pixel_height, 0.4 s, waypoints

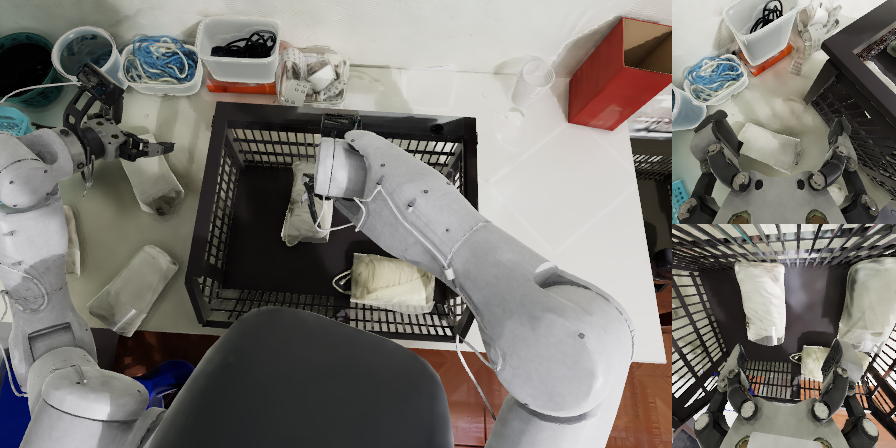R 6 760 296, -8 96 26, 99 10 -7, 108. L -353 712 413, 51 58 63, 78 0 -63, 120. Camera 923, 0 96 29, 100 0 0

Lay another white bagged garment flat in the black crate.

R371184198498501497512
